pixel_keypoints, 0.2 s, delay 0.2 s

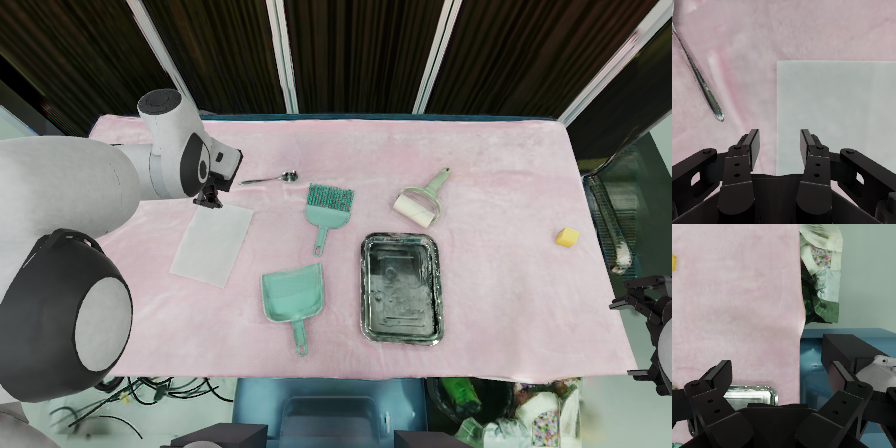R 423 167 526, 0 40 91, -2 91 -40, 85. L -284 -71 891, 1 39 92, -25 89 -38, 37. Camera 850, -1 -40 -92

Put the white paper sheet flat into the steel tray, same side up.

R861653499778618500801730499 L371421512383474511392445511
